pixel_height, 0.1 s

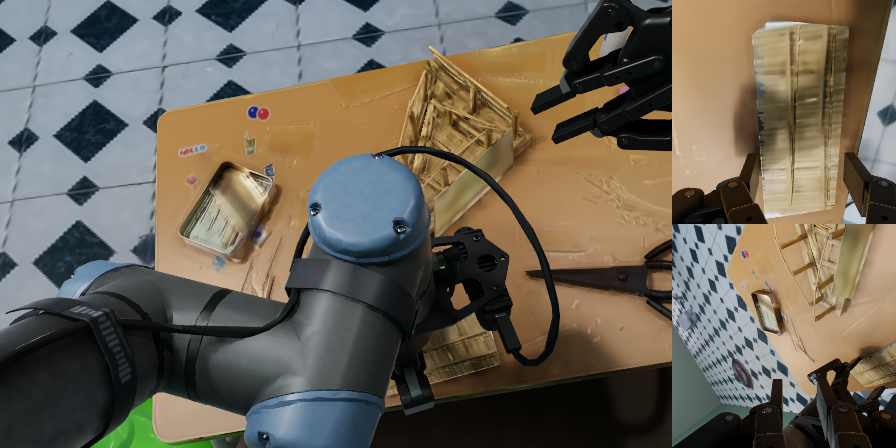R 98 498 360, -77 63 9, 52 71 -48, 25. L -47 715 237, 0 100 0, 26 0 -97, 59. Camera 727, -14 87 48, 99 16 0

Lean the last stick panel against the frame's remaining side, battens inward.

R558114229500500500499 L403362010500500500499
